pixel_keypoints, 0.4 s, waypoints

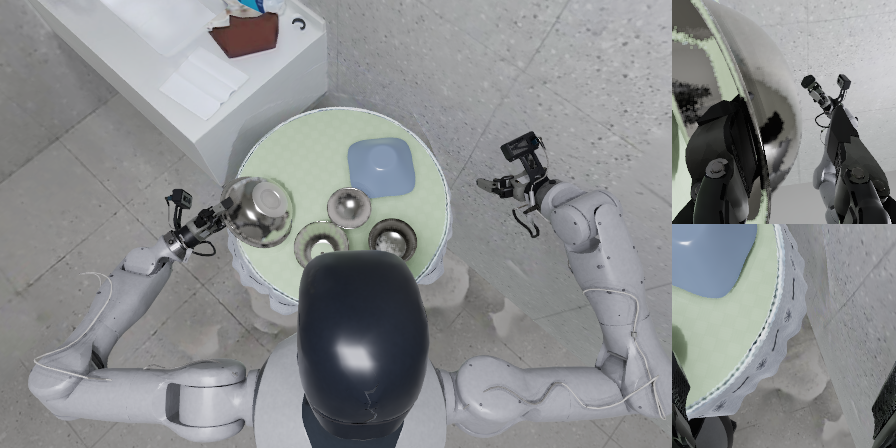R 378 -125 998, -35 -46 81, 89 -43 14, 120. L -259 -47 1076, 79 -60 10, -6 -23 -97, 43. Camera 1142, -1 -32 -95

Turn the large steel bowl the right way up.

R700450501637438500687401501 L366507480406463508408467469
